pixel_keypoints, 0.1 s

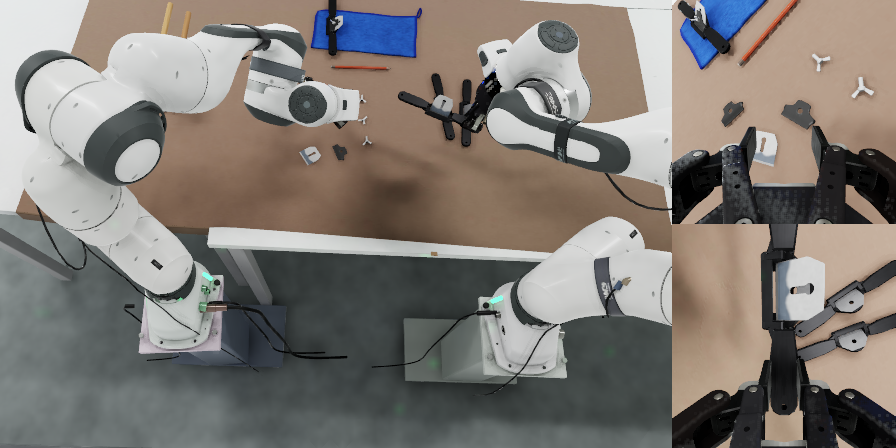R 305 -239 1140, -17 20 96, 44 -86 26, 24. L -20 -304 1241, 9 -25 96, 67 73 12, 53. Camera 1114, 1 -37 -93

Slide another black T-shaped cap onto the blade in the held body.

R656311500630351503633340497 L482326508500343507478306507
